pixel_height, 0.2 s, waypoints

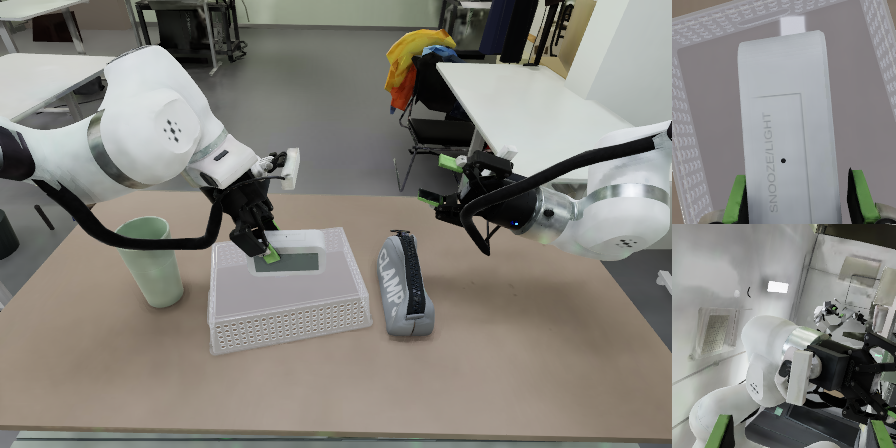R 159 315 520, -95 -26 15, -23 95 21, 72. L -97 436 482, 43 90 1, 2 0 -100, 53. Camera 566, 1 62 78, 100 -2 0

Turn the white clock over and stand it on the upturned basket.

R429178251500500500501 L274246130500500500522
